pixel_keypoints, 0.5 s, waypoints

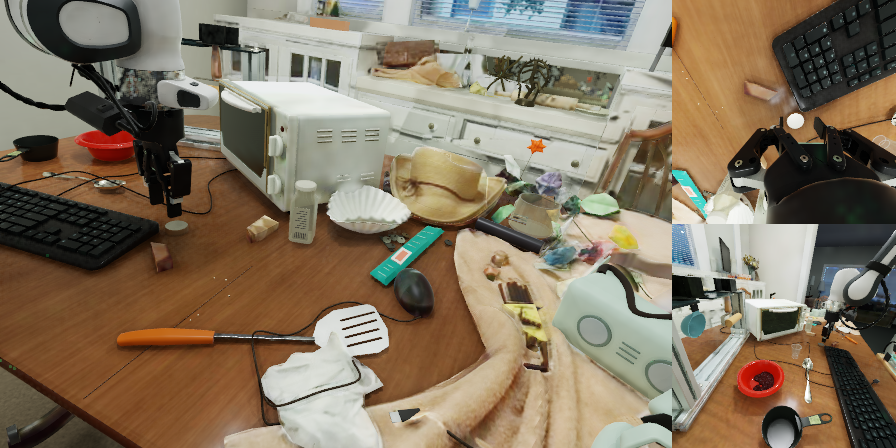R -280 -30 657, -11 89 44, -72 -37 58, 58. Camera 352, 11 -89 -45

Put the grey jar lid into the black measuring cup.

R335400540353514540330487540
